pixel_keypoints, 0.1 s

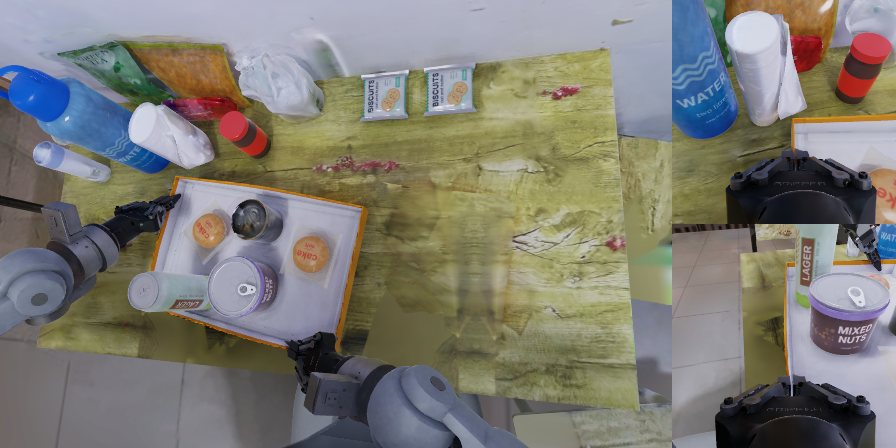R -83 205 675, -57 -3 82, 22 -97 12, 3. L -319 -56 794, 36 -48 80, 93 17 -32, 3. Camera 719, -28 -18 -94

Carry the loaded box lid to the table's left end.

R455694525419676519421660519 L263508520314465520307464518
